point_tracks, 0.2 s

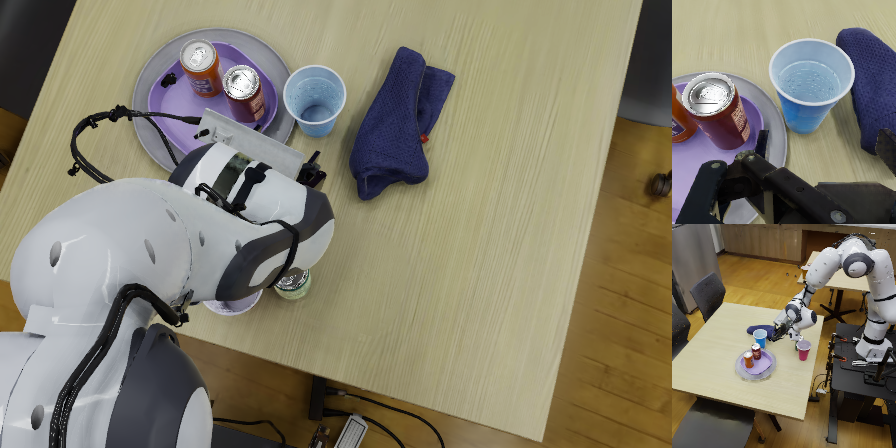R -68 -116 1142, 32 -53 78, 91 41 -9, 88. Camera 1222, 0 -23 -97
0: (254.2, 184.5, 1.048)
1: (254.1, 127.6, 1.147)
2: (322.2, 158.2, 1.137)

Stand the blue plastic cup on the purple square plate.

0: (254.9, 182.3, 1.050)
1: (254.9, 125.9, 1.149)
2: (322.9, 156.3, 1.139)
